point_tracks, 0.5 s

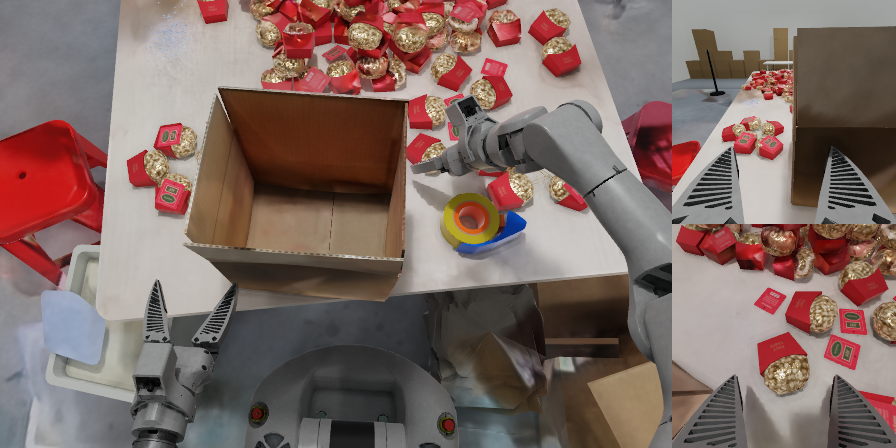R 223 -144 1037, -18 -5 98, 89 -43 14, 117. L -233 107 806, 3 -75 66, 100 2 -2, 119. Camera 979, -2 -36 -93
0: (465.0, 151.9, 0.919)
1: (412.3, 170.2, 1.027)
2: (467.2, 144.2, 1.047)
10: (179.0, 354.8, 0.727)
11: (238.0, 289.0, 0.805)
12: (155.1, 287.0, 0.808)

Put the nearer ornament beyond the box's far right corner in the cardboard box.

0: (452.2, 149.8, 0.961)
1: (402.7, 167.3, 1.069)
2: (455.9, 142.0, 1.089)
